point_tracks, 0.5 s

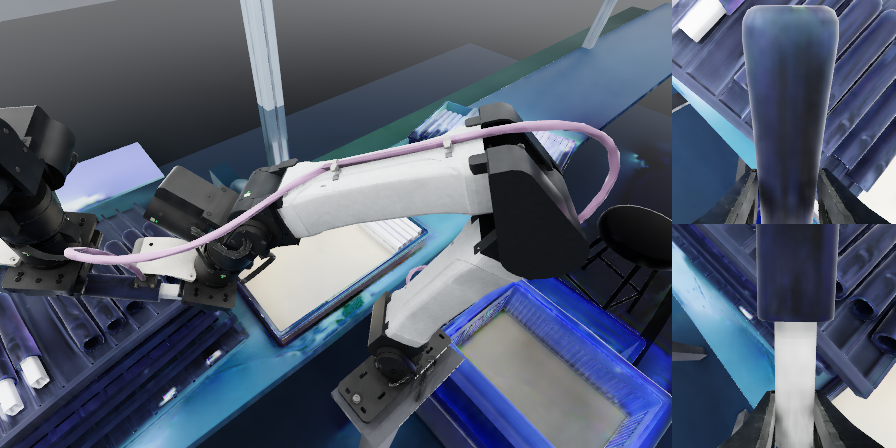R -208 101 539, -56 49 67, -5 -83 56, 17. L -347 75 488, -24 54 81, -5 -84 54, 30. Camera 755, 1 -68 -73
0: (223.8, 258.1, 0.458)
1: (193.1, 304.5, 0.528)
2: (197.2, 280.9, 0.549)
10: (40.9, 233.6, 0.391)
11: (83.9, 263.1, 0.502)
12: (71.1, 297.5, 0.474)

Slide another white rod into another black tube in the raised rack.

0: (216.6, 256.7, 0.454)
1: (183.6, 296.9, 0.527)
2: (186.1, 284.2, 0.538)
10: (39.0, 234.5, 0.390)
11: (79.5, 273.6, 0.492)
12: (74.6, 287.4, 0.482)
